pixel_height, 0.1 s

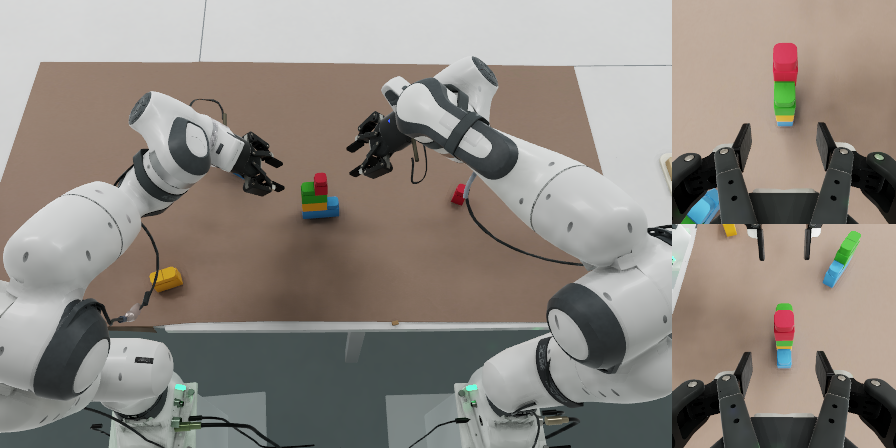R 54 948 620, -64 77 -5, -8 0 100, 61. L -112 993 607, 64 76 6, 9 0 -100, 61. Camera 1181, 2 90 44, 100 -2 0

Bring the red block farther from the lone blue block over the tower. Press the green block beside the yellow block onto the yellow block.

R353162231500500500500 L278177188500500500499
